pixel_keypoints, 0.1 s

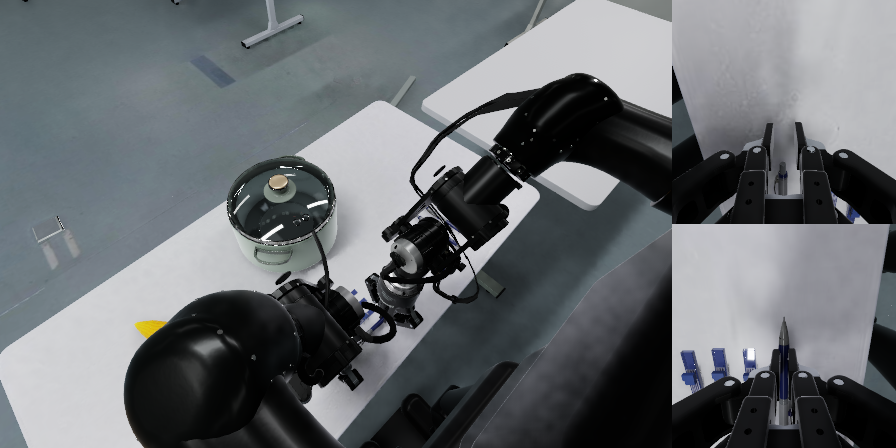R 104 189 713, -5 61 79, 66 62 -43, 9. L -7 268 661, 0 56 83, -66 -63 42, 21. Camera 725, 0 -56 -83

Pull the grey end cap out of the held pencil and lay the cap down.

R559603514545636509552647515 L497686507489696507505726504
